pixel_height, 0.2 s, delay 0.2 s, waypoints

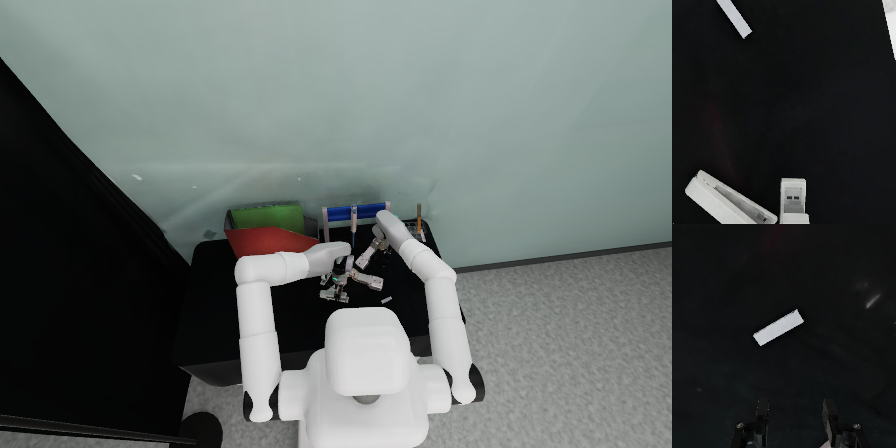R 174 1174 705, 1 100 0, -70 1 72, 44. L -9 1128 524, -2 100 0, -21 -1 -98, 20. Camera 1247, -2 79 62, 100 2 0

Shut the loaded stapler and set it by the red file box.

R371265074500499500499 L324290124500523500480
